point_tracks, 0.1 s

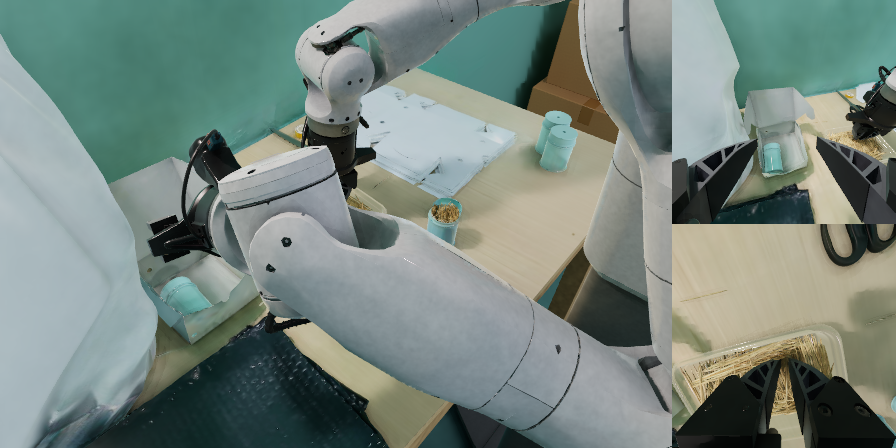R -5 -26 880, -3 74 67, 89 -28 35, 9. L -142 -10 589, -44 -6 89, 84 -37 40, 80. Camera 616, 0 -73 -68
0: (334.5, 147.3, 0.800)
1: (324.7, 210.6, 0.875)
2: (340.7, 205.8, 0.885)
10: (238.2, 220.6, 0.482)
11: (248.8, 199.1, 0.609)
12: (163.7, 231.7, 0.569)

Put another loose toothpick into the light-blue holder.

0: (336.5, 144.9, 0.793)
1: (326.9, 208.2, 0.870)
2: (342.3, 203.4, 0.880)
